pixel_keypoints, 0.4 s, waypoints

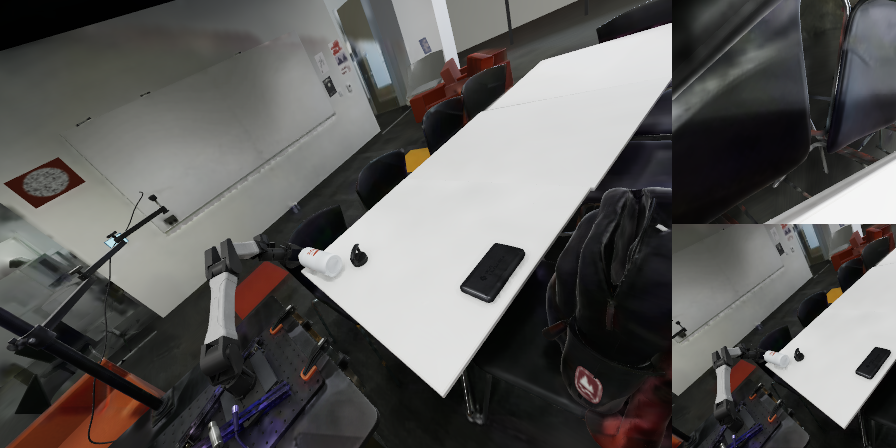R -152 151 1166, 80 6 59, 9 -100 -3, 58. Camera 618, -47 -76 -45

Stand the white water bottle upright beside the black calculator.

R440541471463544485464533482
